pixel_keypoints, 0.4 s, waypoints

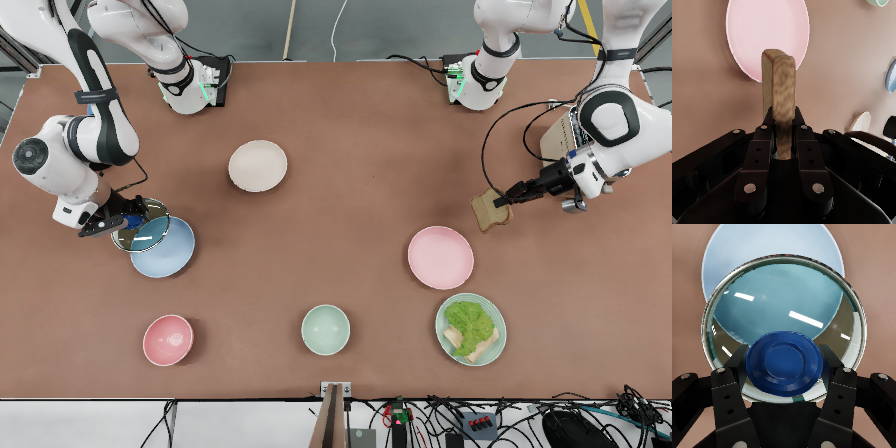R -575 -8 966, 0 35 94, -92 37 -14, 64. L 437 -55 895, -63 38 67, -75 -8 -66, 15. Camera 1042, -1 -34 -94

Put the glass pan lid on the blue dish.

R289499524321516518307525525 L691467519643496513648497508
